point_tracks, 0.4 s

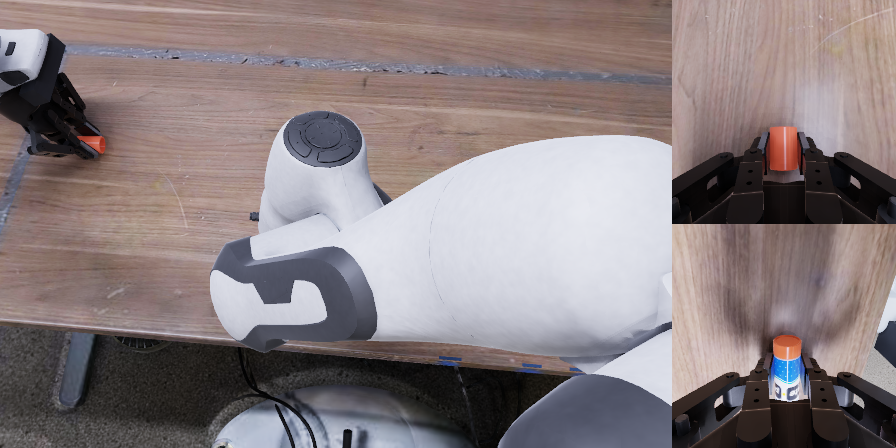R -69 72 852, -18 45 88, -1 89 -46, 23. L -365 -121 953, 42 42 80, -3 89 -46, 23. Camera 814, 0 -46 -89
0: (294.2, 239.9, 0.746)
1: (284.1, 264.2, 0.861)
2: (282.5, 294.5, 0.842)
10: (20.5, 93.1, 0.857)
11: (83.9, 153.6, 0.944)
12: (89.9, 129.0, 0.963)

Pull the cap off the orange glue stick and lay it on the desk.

0: (294.0, 241.6, 0.747)
1: (283.7, 273.4, 0.857)
2: (282.9, 287.6, 0.848)
10: (16.9, 93.8, 0.857)
11: (82.3, 147.7, 0.948)
12: (85.0, 136.4, 0.957)
